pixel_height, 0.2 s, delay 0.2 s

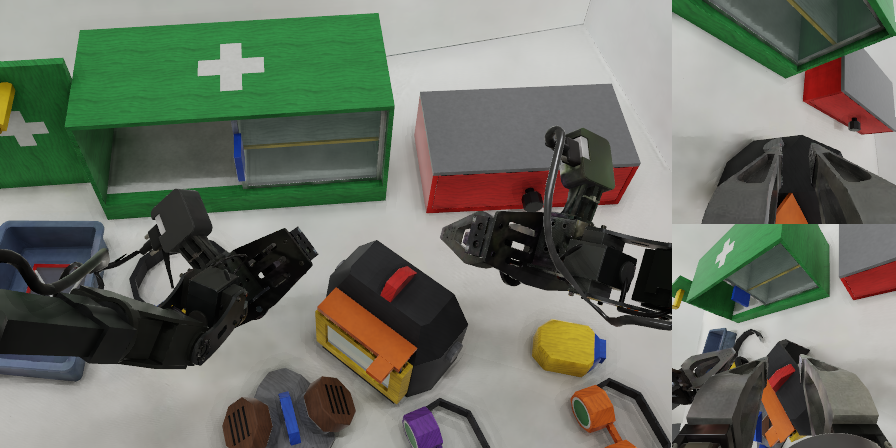R 126 618 394, -58 59 56, 77 62 15, 28. L -47 669 404, 40 56 73, 71 -69 14, 16. Camera 826, 0 83 55, 100 0 0

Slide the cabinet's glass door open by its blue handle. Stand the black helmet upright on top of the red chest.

R421258196472538469506 L250203137551487564509
